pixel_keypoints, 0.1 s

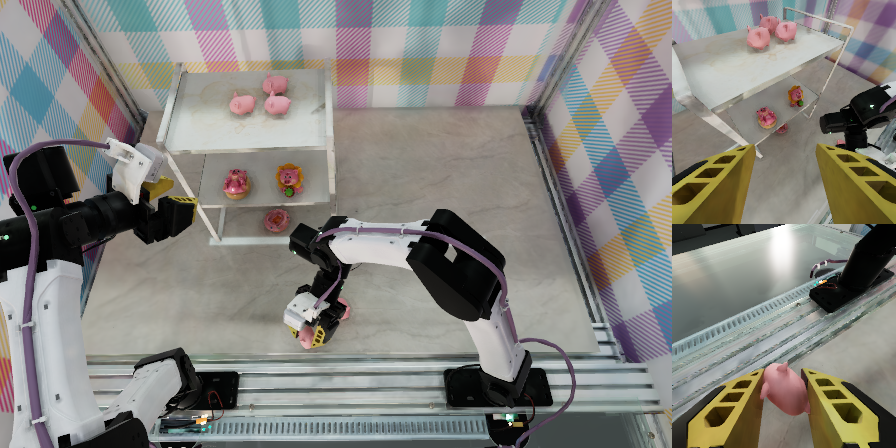R -59 224 786, -38 91 15, -87 -40 29, 35. L -251 -47 636, 55 -31 78, 79 51 -35, 58. Camera 854, -1 -50 -87

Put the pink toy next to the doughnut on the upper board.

R495581482482671486461653482 L268486503359471503325432502
